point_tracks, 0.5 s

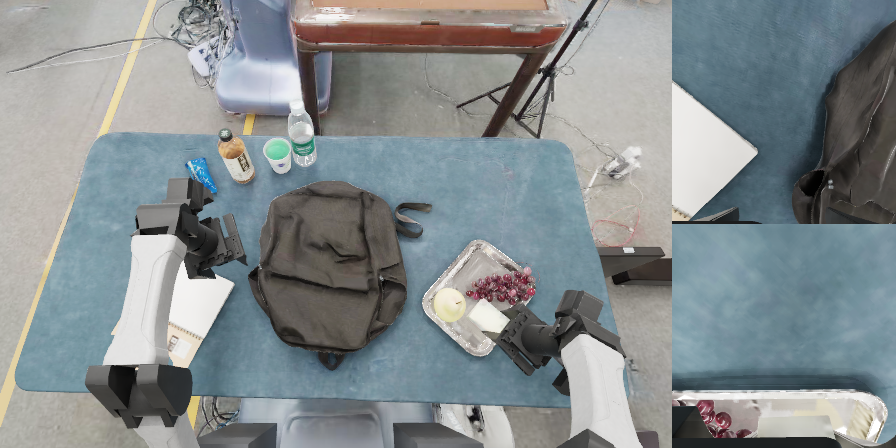R 360 225 815, -11 26 96, -71 66 -26, 55. L -236 99 790, 11 26 96, 92 -39 0, 74. Camera 885, -1 -39 -92
0: (527.5, 323.5, 0.700)
1: (504.0, 311.2, 0.825)
2: (484.5, 335.2, 0.806)
10: (203.6, 260.1, 0.675)
11: (248.6, 260.9, 0.790)
12: (209.3, 277.4, 0.790)

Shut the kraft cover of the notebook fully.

0: (519.7, 323.6, 0.725)
1: (494.8, 314.9, 0.848)
2: (479.6, 333.5, 0.831)
10: (180.8, 251.9, 0.713)
11: (226.8, 260.6, 0.825)
12: (187.9, 257.6, 0.835)
